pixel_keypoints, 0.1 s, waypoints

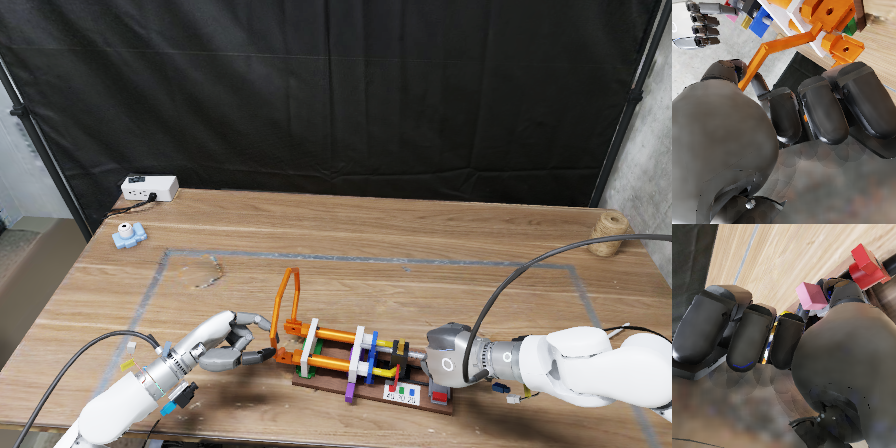R 206 238 834, 21 -12 97, 97 10 -20, 24, tips -71 -146 229, -68 -177 230, -31 -138 134, -12 -143 127, 7 -146 125. L -107 210 791, 95 31 9, 15 -67 73, 8, tips -47 161 216, -48 179 217, -18 147 127, 0 152 117, 17 159 112. Camera 836, 1 -75 -66

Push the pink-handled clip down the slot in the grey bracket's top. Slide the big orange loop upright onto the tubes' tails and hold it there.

R615747466598696472626702470t500500500 L373650502441673497438688505t500499500r500500500
